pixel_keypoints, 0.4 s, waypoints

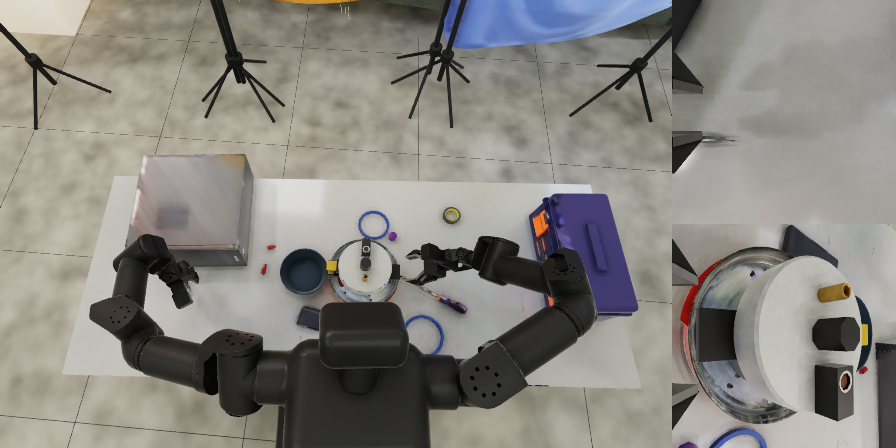R 240 149 1310, -70 24 67, 6 -92 39, 73. L -498 199 1364, 6 38 92, -87 47 -14, 29. Camera 1404, 0 -38 -92

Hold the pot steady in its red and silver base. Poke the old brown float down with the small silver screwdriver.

R604558500573590499572545501 L330571504336591502352580504
